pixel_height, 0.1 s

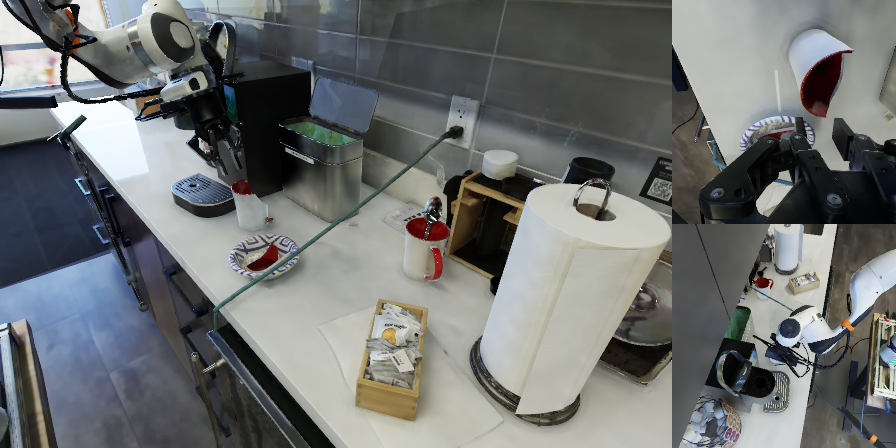R -237 368 815, 31 94 -16, 79 -17 59, 32. Camera 540, 1 54 84, 100 -1 0

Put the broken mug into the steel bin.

R231172160492504505501
